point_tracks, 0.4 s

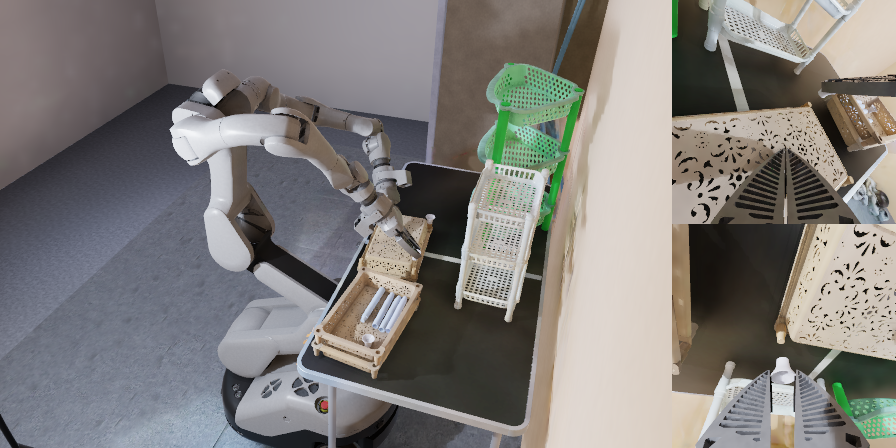R 250 84 1897, 63 65 43, 3 -57 82, 29. L 206 31 2059, 18 94 -30, -59 -14 -79, 0. Camera 1253, 0 -83 -56
0: (393.5, 226.1, 1.846)
1: (416.8, 255.8, 1.877)
2: (415.5, 246.2, 1.917)
10: (389.6, 200.3, 2.095)
11: (395.2, 232.7, 2.051)
12: (398.2, 233.5, 2.067)

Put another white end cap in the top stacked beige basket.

0: (394.3, 226.1, 1.840)
1: (417.6, 255.2, 1.873)
2: (416.5, 246.8, 1.909)
10: (389.4, 201.3, 2.103)
11: (395.1, 233.9, 2.062)
12: (398.0, 234.6, 2.078)
